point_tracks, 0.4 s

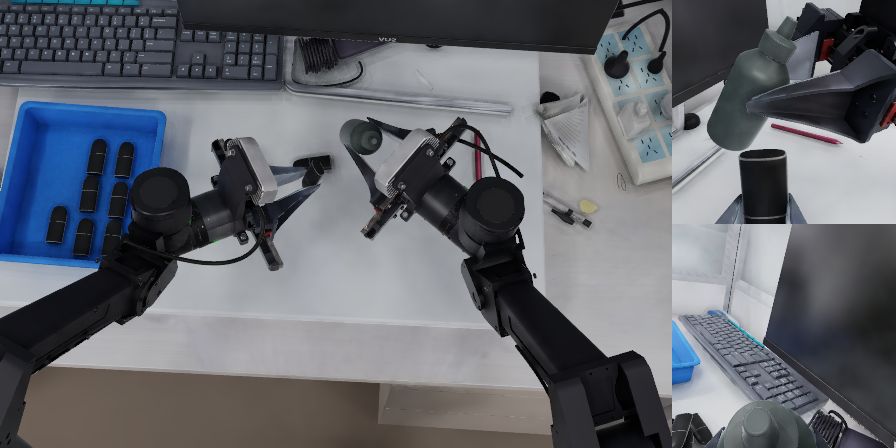R 34 -99 1033, -74 -63 22, 65 -76 1, 38. L -36 -49 1049, 89 -35 29, 43 85 -30, 20. Camera 1110, 0 -34 -94
0: (445.1, 203.8, 1.007)
1: (348.8, 158.0, 1.033)
2: (381.6, 119.5, 1.034)
10: (210.0, 217.9, 1.014)
11: (312.3, 196.3, 1.043)
12: (298.0, 168.0, 1.055)

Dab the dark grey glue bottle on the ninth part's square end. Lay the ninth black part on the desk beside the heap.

0: (464.3, 204.7, 1.026)
1: (384.7, 150.7, 1.077)
2: (413.2, 128.2, 1.082)
10: (225.9, 226.1, 1.010)
11: (327.1, 218.9, 1.049)
12: (318.8, 200.6, 1.063)
